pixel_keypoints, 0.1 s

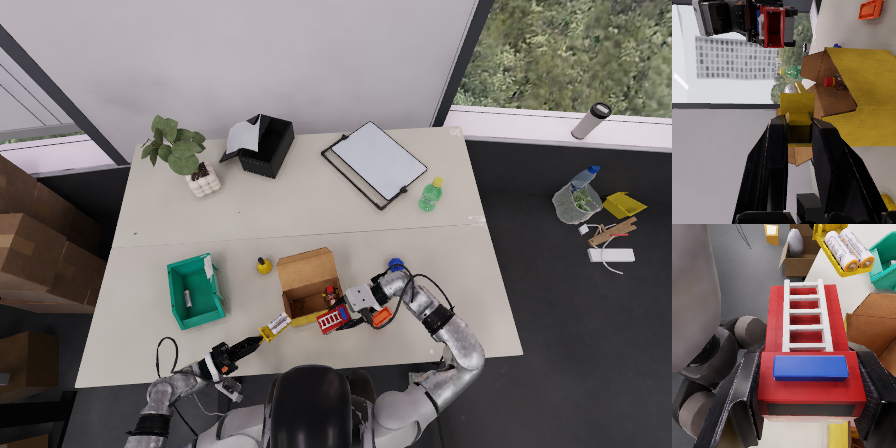R 0 218 782, -82 53 22, -42 -81 42, 40. L -176 263 768, 84 -45 30, -4 51 86, 14. Camera 1002, 0 -43 -90

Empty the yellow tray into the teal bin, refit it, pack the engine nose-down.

R544603500502648511498636489 L365721502412666510411662527
